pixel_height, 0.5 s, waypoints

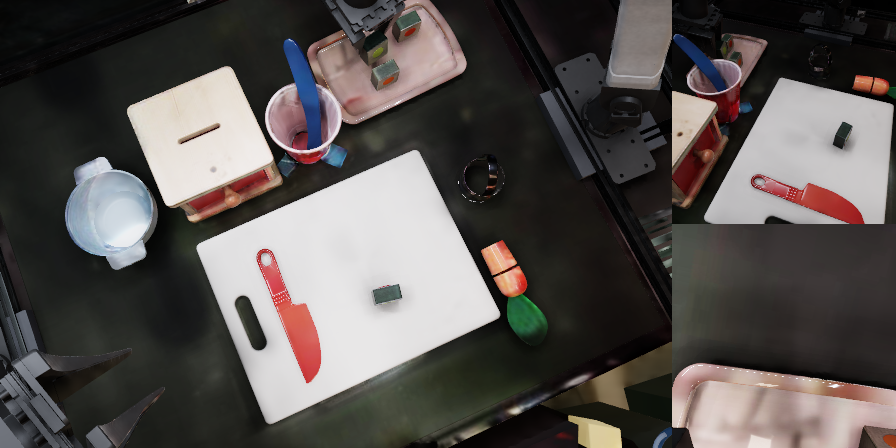R 48 681 404, -10 98 17, 81 -2 59, 34. L -184 489 -50, 63 49 60, 69 -1 -72, 45. Camera 735, 0 98 19, 100 0 0

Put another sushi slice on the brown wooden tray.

R355040027505518507466 L136378246500500500499
